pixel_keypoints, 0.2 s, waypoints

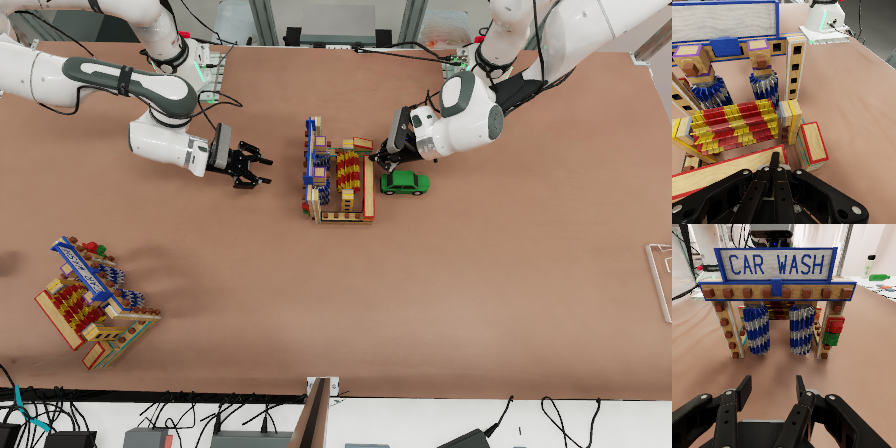R -199 -154 935, 87 17 47, -1 95 -32, 60. L 111 -195 931, -66 5 75, 26 -92 29, 0. Camera 935, 0 -32 -95

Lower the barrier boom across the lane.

R392407500434403502432443499 L568390516535396513532409510
